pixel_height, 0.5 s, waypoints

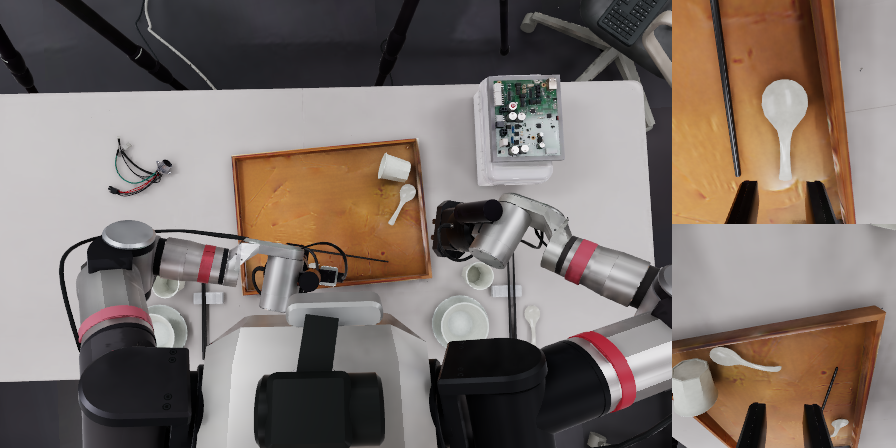R 221 970 34, -24 97 3, -13 0 -99, 23. L -104 1036 -55, -1 100 0, -14 0 -99, 28. Camera 1106, 0 100 5, 100 0 0

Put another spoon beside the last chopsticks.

R441229135500501499501 L294268070500501500501
